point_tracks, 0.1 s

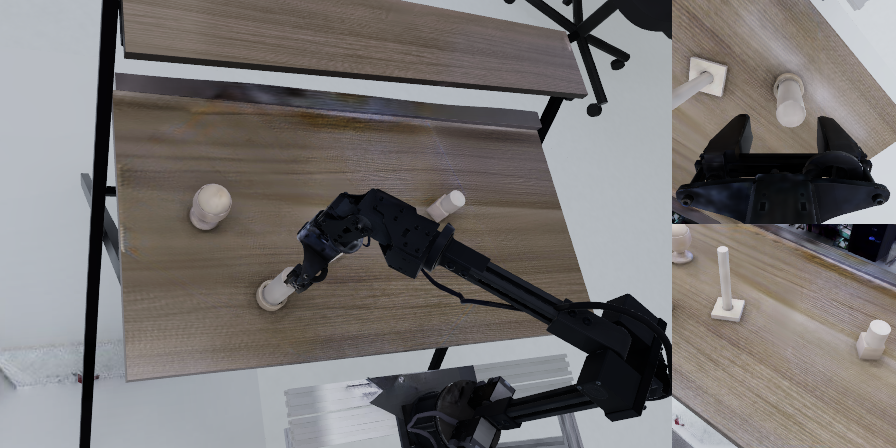R -31 49 736, -41 37 83, -53 65 -55, 51. Camera 779, 41 -37 -83
0: (353.1, 228.2, 0.636)
1: (326.2, 245.2, 0.755)
2: (293.8, 285.3, 0.716)

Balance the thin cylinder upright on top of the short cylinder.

0: (392.4, 192.1, 0.646)
1: (362.8, 217.3, 0.765)
2: (325.0, 248.0, 0.726)
